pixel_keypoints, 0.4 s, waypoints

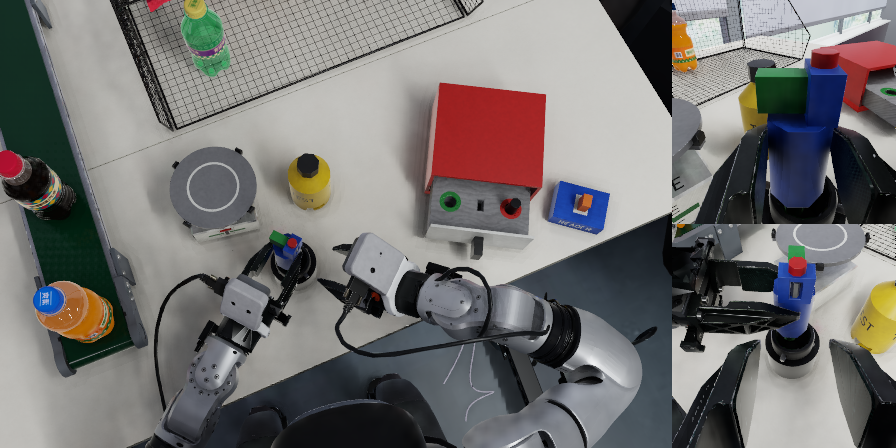R -3 51 819, -79 -23 57, 43 -86 26, 39. L -65 37 855, 46 -83 30, 89 45 -11, 32. Camera 941, 0 -29 -96

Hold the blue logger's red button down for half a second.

R582607499485599498508530500 L404673501460553501447542497
